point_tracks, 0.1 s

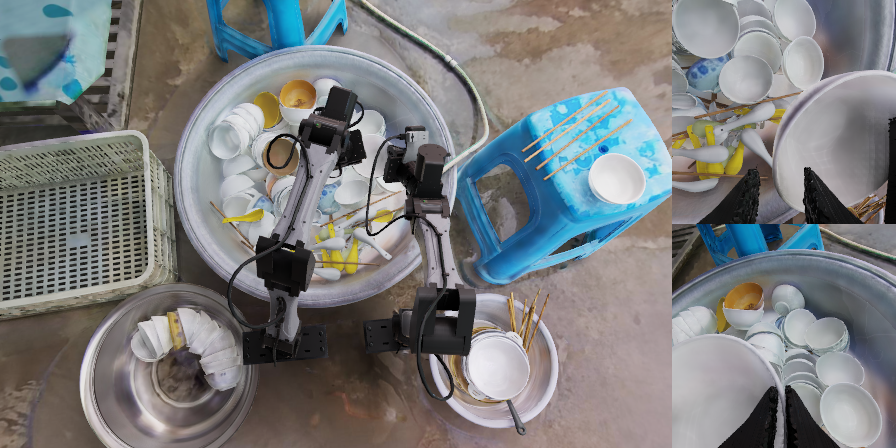R 133 -177 1063, -32 -62 71, 94 -10 33, 7. L 32 -155 1035, 26 5 96, 94 -23 -24, 26. Camera 1418, 0 -27 -96
0: (414.0, 177.8, 0.977)
1: (386.5, 150.6, 1.058)
2: (396.6, 150.0, 1.067)
10: (336.4, 146.6, 0.919)
11: (359.1, 155.0, 1.029)
12: (340.3, 160.3, 1.040)

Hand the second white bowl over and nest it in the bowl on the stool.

0: (414.0, 177.1, 0.973)
1: (388.0, 149.1, 1.054)
2: (395.6, 148.7, 1.060)
10: (335.3, 146.3, 0.915)
11: (357.6, 155.3, 1.025)
12: (339.0, 161.3, 1.036)
